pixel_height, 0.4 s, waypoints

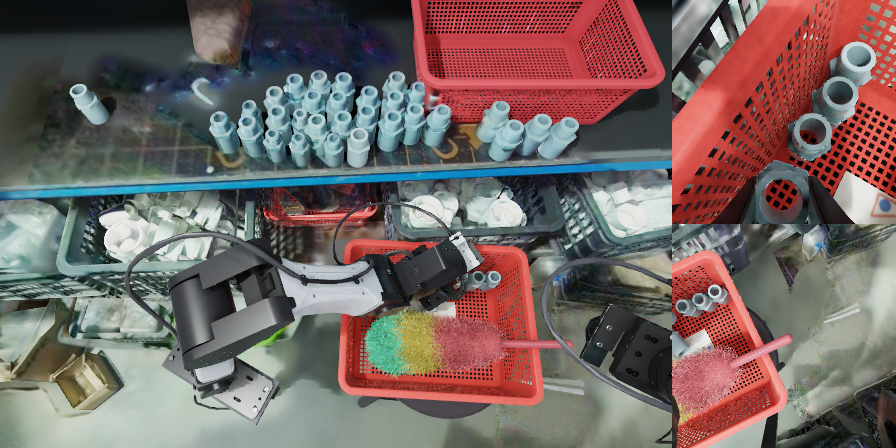R 356 498 70, 23 88 42, 88 0 -47, 98. L 206 747 245, 59 72 37, 49 5 -87, 24. Camera 800, 0 91 42, 100 0 0

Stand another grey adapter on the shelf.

R637347303500500500501 L441263168500501501476
